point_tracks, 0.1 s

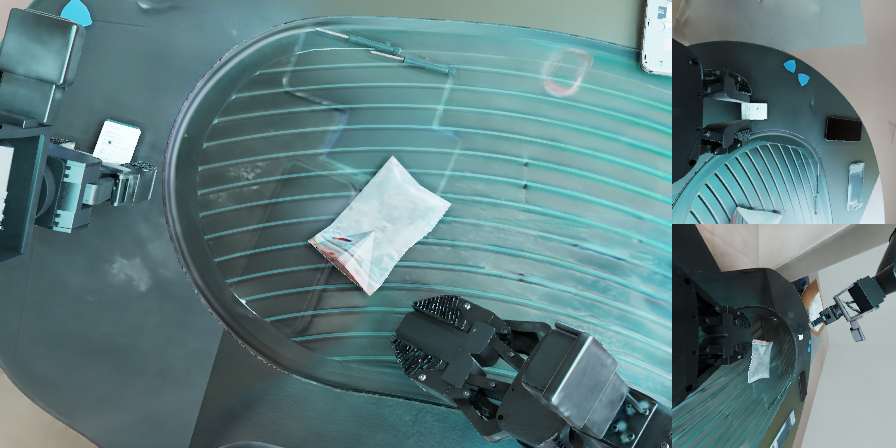R 65 87 798, -70 -31 64, 54 -82 20, 0. L -205 -52 868, 13 -15 98, 96 27 -9, 32. Camera 838, -2 -26 -97
0: (538.8, 392.3, 0.720)
1: (409.5, 341.0, 0.796)
2: (422.4, 320.4, 0.800)
10: (47.7, 179.7, 0.751)
11: (132.6, 173.0, 0.866)
12: (77.3, 157.3, 0.870)

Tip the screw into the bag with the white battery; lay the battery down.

10: (57.7, 189.6, 0.735)
11: (140.8, 180.9, 0.850)
12: (97.3, 165.5, 0.854)
